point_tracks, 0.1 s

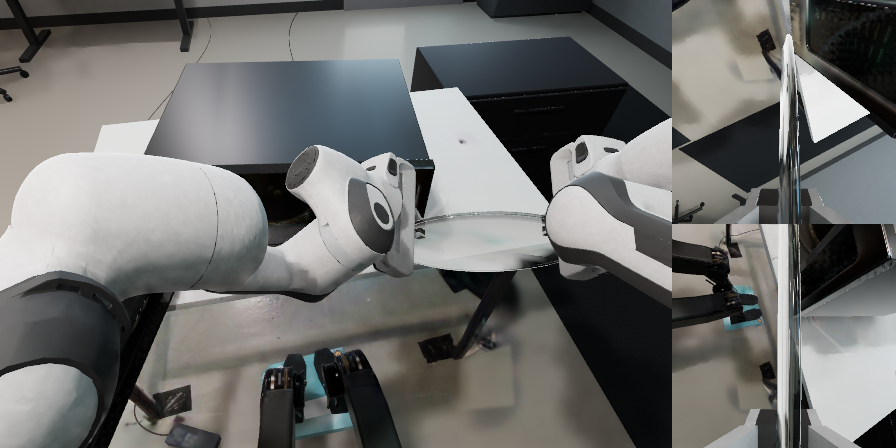R 348 0 669, -14 32 94, 9 -94 33, 6. L 149 7 741, 69 30 65, 9 -94 34, 6. Camera 854, 0 -68 -74
0: (605.1, 196.1, 0.557)
1: (550.4, 231.6, 0.665)
2: (549.1, 216.8, 0.674)
10: (376.8, 206.3, 0.663)
11: (418.9, 221.4, 0.745)
12: (418.6, 234.8, 0.737)

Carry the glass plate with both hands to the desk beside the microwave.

0: (622.3, 200.4, 0.557)
1: (566.0, 231.1, 0.669)
2: (564.9, 219.4, 0.675)
10: (392.3, 213.2, 0.669)
11: (433.5, 225.5, 0.750)
12: (433.6, 236.1, 0.744)
